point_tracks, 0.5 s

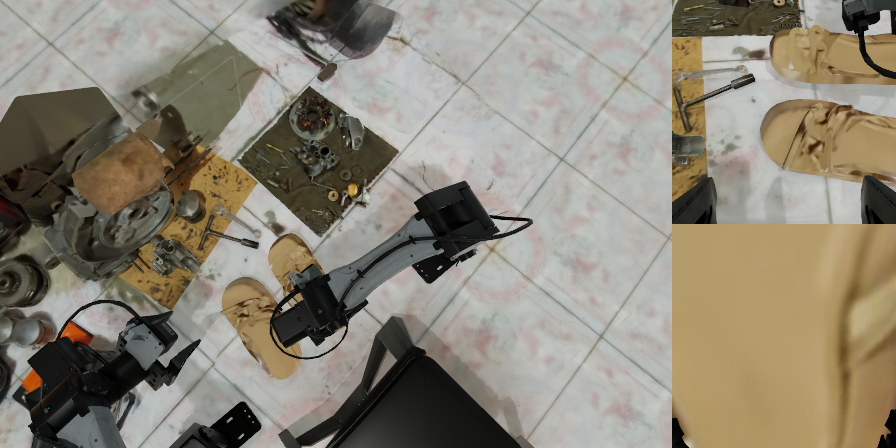R -4 188 973, 6 28 96, 77 -62 13, 85. L -278 190 828, 54 -43 72, 73 66 -16, 70. Camera 1036, 0 -27 -96
0: (330.3, 308.2, 0.857)
1: (314.7, 330.4, 0.966)
2: (353.5, 298.0, 0.979)
10: (120.6, 375.7, 0.741)
11: (197.1, 348.7, 0.821)
12: (162.6, 313.4, 0.835)

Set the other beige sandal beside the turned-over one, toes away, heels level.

0: (330.4, 310.0, 0.870)
1: (315.7, 328.3, 0.980)
2: (349.1, 301.1, 0.993)
10: (120.7, 375.7, 0.741)
11: (197.1, 348.7, 0.821)
12: (162.7, 313.5, 0.835)
